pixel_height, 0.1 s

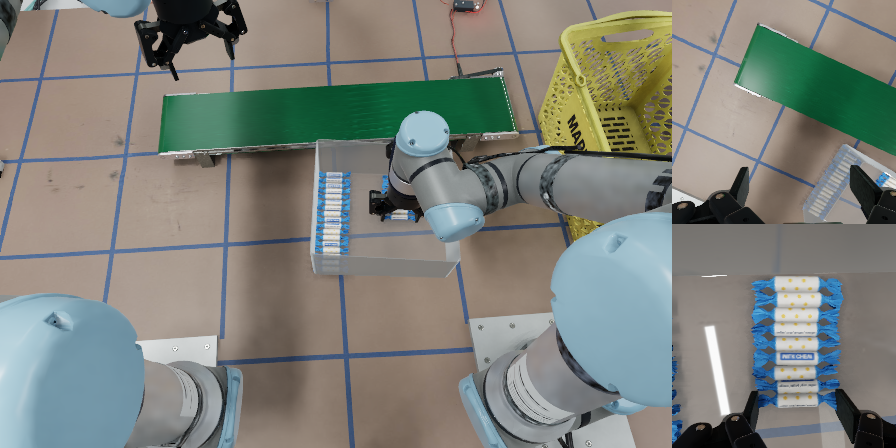R 129 884 391, 0 100 0, 100 0 -4, 70. L -210 554 503, -5 100 -2, 88 5 48, 89. Camera 897, -1 92 39, 100 1 0

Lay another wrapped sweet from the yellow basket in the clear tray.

R400216019500500500506 L204067342500500500501
